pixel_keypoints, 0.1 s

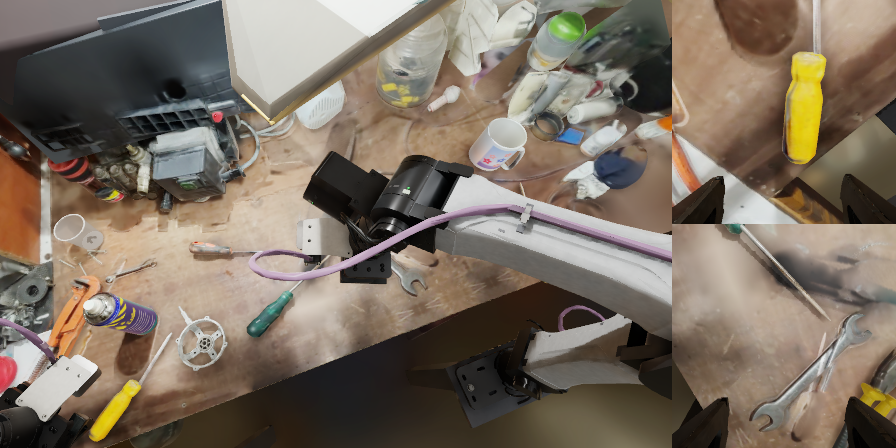R 29 49 549, -18 29 94, 0 -96 29, 58. L -412 296 518, -3 33 94, 89 43 -13, 58. Camera 700, 0 -41 -91

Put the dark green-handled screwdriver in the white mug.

R511533517501593515492529510 L172818517258814506224775512
